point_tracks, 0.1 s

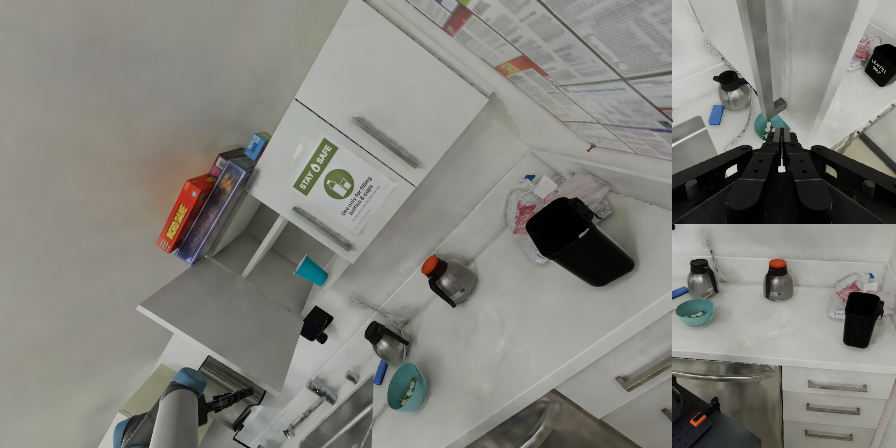R -253 479 836, 88 -11 46, 38 -43 -82, 1. Camera 687, -82 -57 -8
0: (200.7, 409.4, 0.780)
1: (246.4, 392.4, 0.844)
2: (247.4, 392.7, 0.827)

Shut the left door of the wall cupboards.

0: (202.9, 406.2, 0.788)
1: (247.9, 388.3, 0.852)
2: (248.8, 388.7, 0.835)
